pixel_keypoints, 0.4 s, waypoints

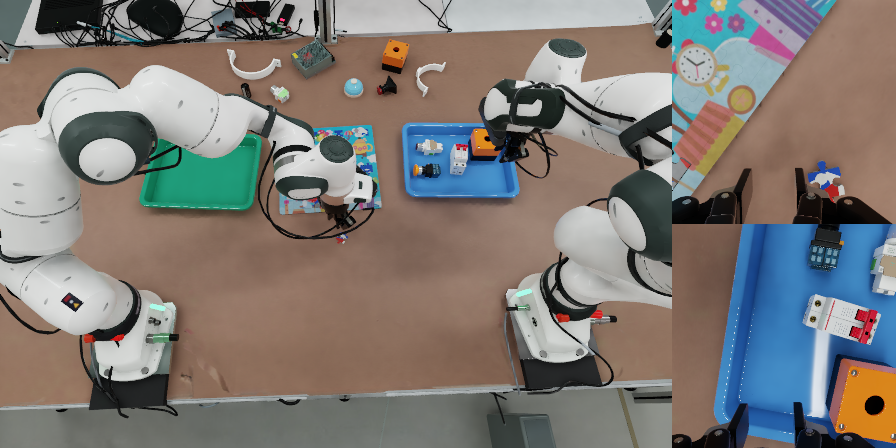R 445 -189 1093, 1 41 91, -18 -90 41, 36. L -2 -9 1150, 0 42 91, 65 69 -31, 34. Camera 1076, -1 -41 -91

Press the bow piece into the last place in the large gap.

R682353500669410499661380502 L506487486513522490499508485
